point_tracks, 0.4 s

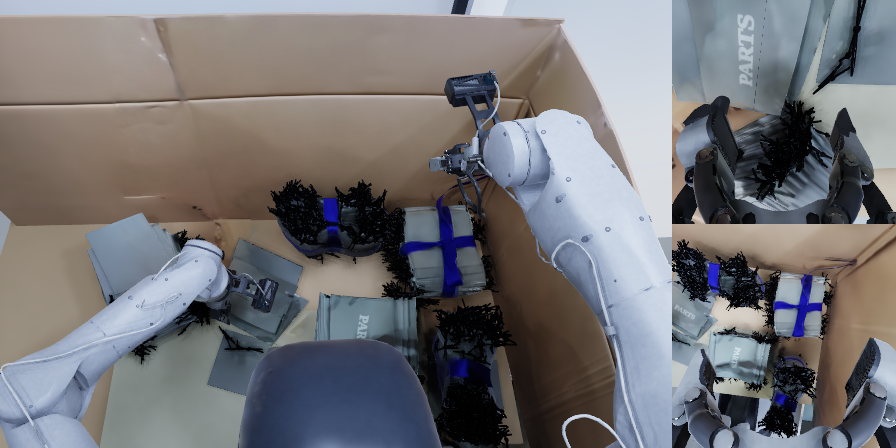R 218 -108 828, -9 -9 99, 98 -17 7, 120. L -241 183 1156, 9 39 92, -23 90 -36, 81. Camera 1226, 0 -47 -88
0: (496.7, 156.0, 0.709)
1: (426.3, 165.9, 0.823)
2: (507.2, 152.2, 0.833)
10: (216.3, 289.1, 1.046)
11: (225.5, 324.2, 1.138)
12: (238.7, 282.4, 1.174)

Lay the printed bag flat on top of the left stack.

0: (497.5, 156.2, 0.709)
1: (426.9, 165.9, 0.823)
2: (508.4, 152.3, 0.833)
10: (221.2, 287.9, 1.064)
11: (223.5, 322.8, 1.154)
12: (241.1, 283.8, 1.193)
